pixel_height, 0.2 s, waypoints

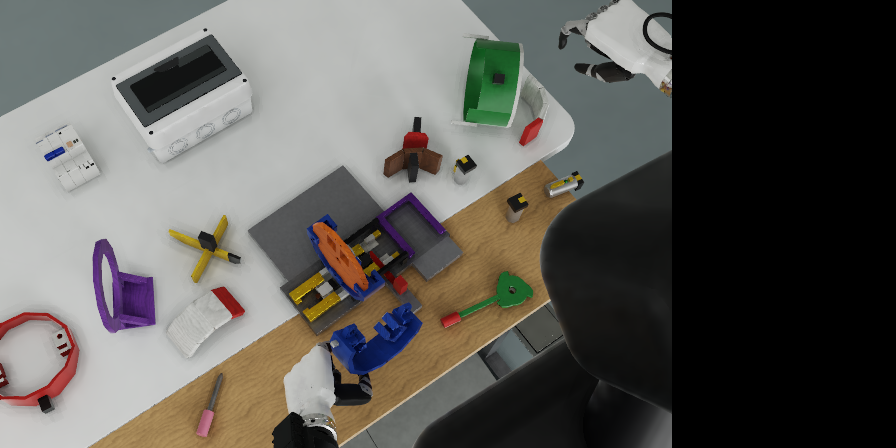R 333 908 684, -67 74 -5, -66 -56 51, 31, tips -112 113 151, -125 168 165, -106 114 121, -122 112 104, -143 110 95. L 34 1095 286, 77 45 46, -57 15 81, 16, tips 48 117 186, 51 170 197, 52 125 145, 71 130 131, 93 133 126. Camera 1173, 0 91 42, 100 0 0

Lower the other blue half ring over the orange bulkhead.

R571056265500500500505t500501500i500500500 L360354104496490472484t500500500i500499500
